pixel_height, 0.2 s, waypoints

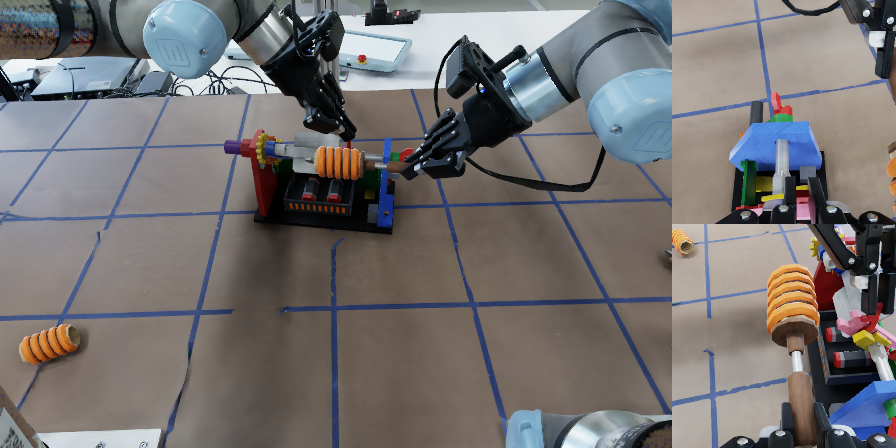R 106 391 447, -66 74 12, 18 0 98, 18. L 10 393 545, 59 81 -5, -16 6 -99, 11. Camera 612, -2 76 65, 100 2 0

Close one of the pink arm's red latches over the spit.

R385166223505524485483 L347131219500500500489
